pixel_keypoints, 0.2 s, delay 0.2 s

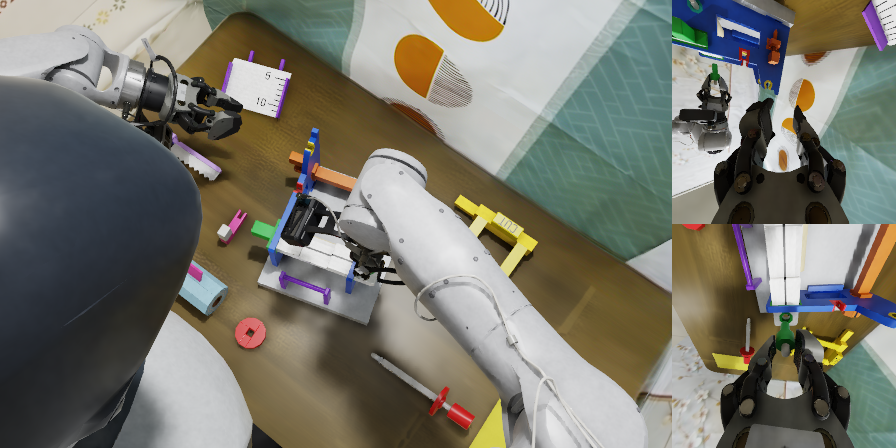R 51 50 985, -3 32 95, 38 -87 31, 25. L -161 -172 1051, 89 23 39, -1 -85 52, 24. Camera 1105, 0 -33 -94

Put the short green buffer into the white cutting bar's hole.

R539514507531560510536542502 L316304514390319516389353514
